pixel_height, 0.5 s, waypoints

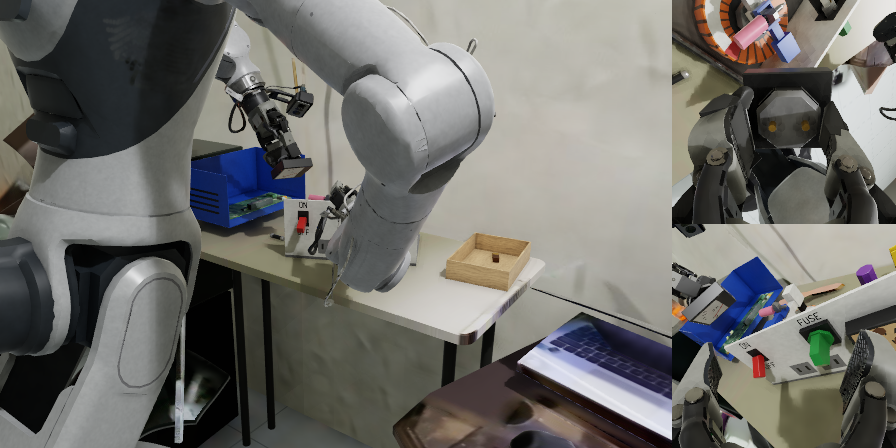R 40 296 1001, -2 -3 100, 81 59 4, 92. L -93 252 1157, 53 80 -29, 44 -54 -72, 44. Camera 445, 0 32 95, 100 0 0

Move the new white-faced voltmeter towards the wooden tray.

R355190166503501458501 L303147214484520485456
